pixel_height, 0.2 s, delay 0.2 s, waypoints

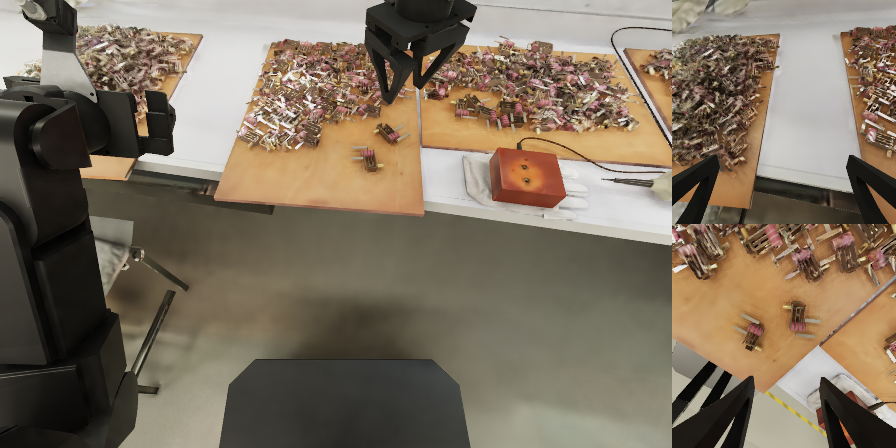R 89 247 347, -1 100 0, 82 1 57, 50. L -263 258 311, -8 54 84, 99 13 0, 99. Base. Camera 366, 0 87 50, 100 0 0

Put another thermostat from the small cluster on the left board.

done
